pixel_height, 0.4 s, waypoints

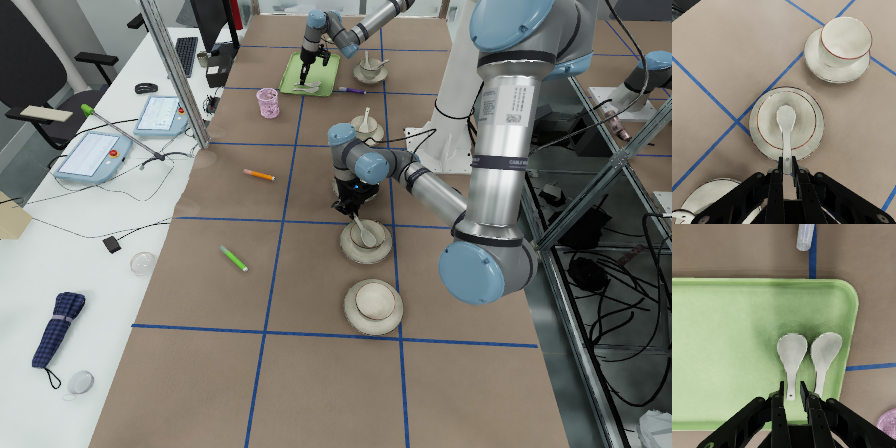R -165 987 1553, -27 96 1, -14 -3 -99, 28. L 57 913 676, 14 98 -13, -79 3 -61, 16. Camera 1016, 0 82 57, 100 0 0

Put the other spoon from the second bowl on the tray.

R305076114509446494505 L351180227512529501484
